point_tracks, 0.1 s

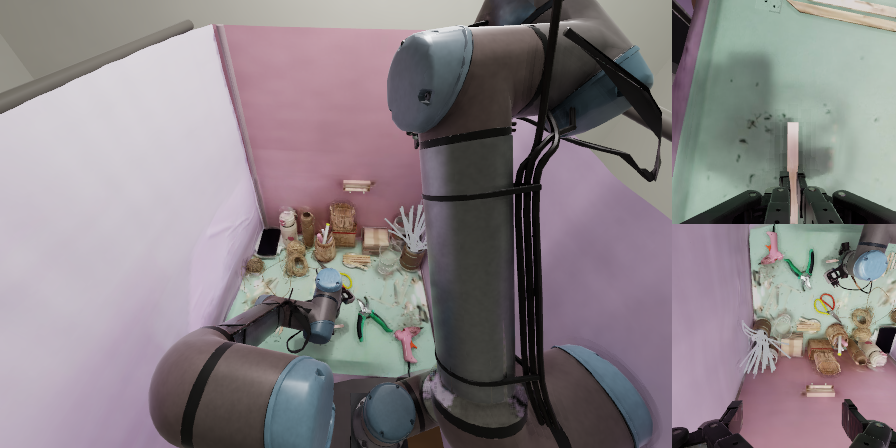R 209 -162 539, 2 30 96, -100 -4 3, 88. L -25 375 969, -1 70 71, -9 -71 70, 9. Camera 987, 1 -70 -71
0: (464.0, 101.5, 0.424)
1: (464.7, 145.5, 0.537)
2: (411.6, 144.2, 0.540)
10: (329.0, 310.4, 0.884)
11: (328.8, 321.9, 0.979)
12: (329.4, 329.5, 0.959)

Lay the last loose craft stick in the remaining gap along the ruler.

0: (464.1, 101.5, 0.424)
1: (464.8, 145.5, 0.537)
2: (411.6, 144.2, 0.540)
10: (328.7, 309.8, 0.882)
11: (328.7, 322.4, 0.974)
12: (329.1, 327.7, 0.961)
